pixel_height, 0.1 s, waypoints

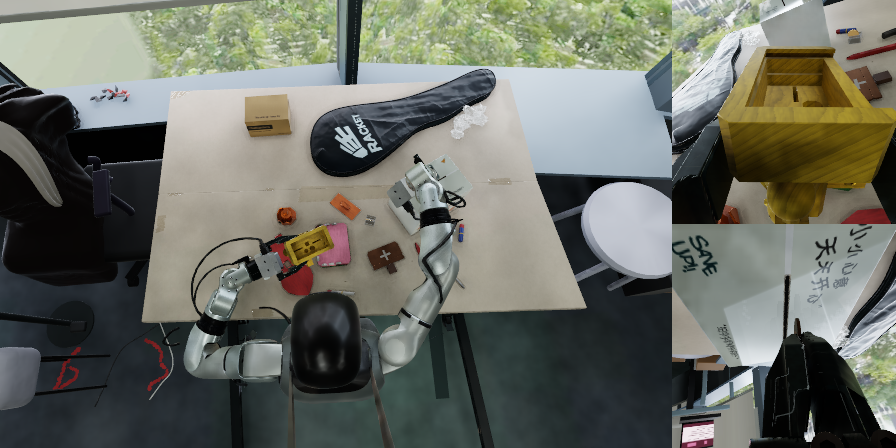R 232 856 416, 34 88 34, -52 -13 85, 1. L -95 876 242, 86 18 47, 39 35 -85, 62. Camera 1039, 0 94 33, 100 0 0

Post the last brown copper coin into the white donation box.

R430183181499500498499 L299250164499500500459
